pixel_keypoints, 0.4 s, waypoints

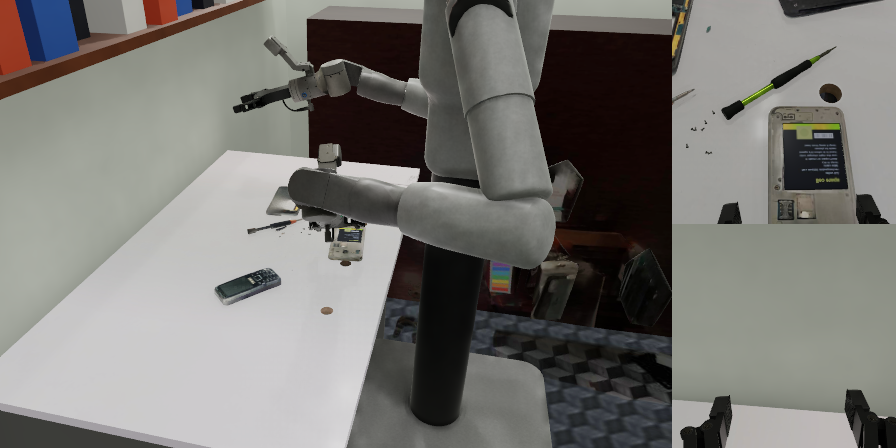R -243 -309 1402, -95 20 22, 10 -50 86, 72. L 4 4 1127, 12 18 98, 99 -6 -11, 72. Camera 616, 1 -87 -49

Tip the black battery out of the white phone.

L498486511530502507486504511
